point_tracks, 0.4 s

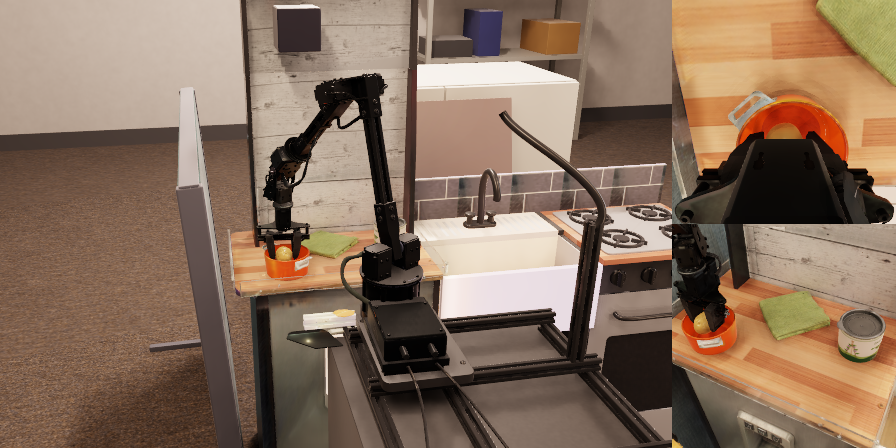R -99 52 1282, -2 92 38, 99 -3 13, 32. Camera 561, -1 -93 -37
0: (282.8, 191.9, 1.236)
1: (269.9, 252.0, 1.278)
2: (297.3, 250.9, 1.285)

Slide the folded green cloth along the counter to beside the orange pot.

0: (283.1, 198.2, 1.238)
1: (267.1, 258.7, 1.278)
2: (302.5, 257.0, 1.285)
